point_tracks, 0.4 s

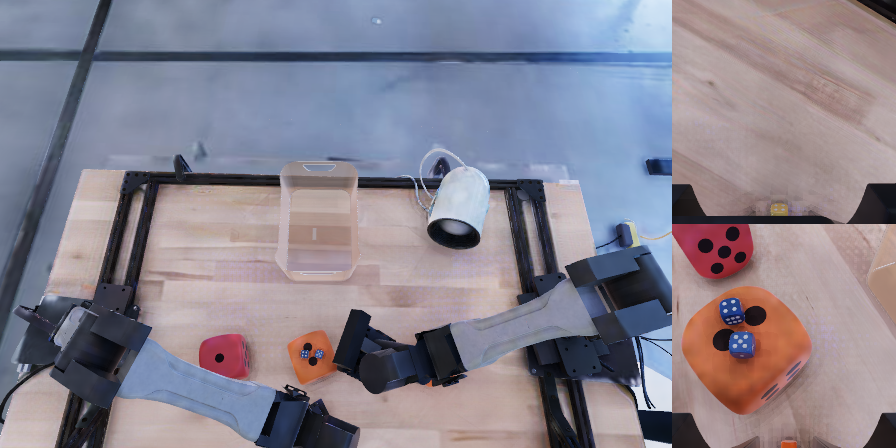R 43 262 813, -65 9 75, 35 -85 40, 43. L -55 380 782, 15 63 76, -87 44 -20, 43. Camera 884, 1 -40 -91
0: (405.2, 367.7, 0.722)
1: (352.4, 373.2, 0.800)
2: (362.9, 341.8, 0.825)
10: (292.4, 406.4, 0.690)
11: (291.8, 434.4, 0.775)
12: (321.6, 416.3, 0.788)

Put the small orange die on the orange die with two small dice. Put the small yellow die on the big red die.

0: (406.7, 368.8, 0.738)
1: (356.2, 373.2, 0.819)
2: (366.8, 342.1, 0.843)
10: (292.5, 406.4, 0.690)
11: (291.6, 434.6, 0.775)
12: (321.8, 416.1, 0.788)
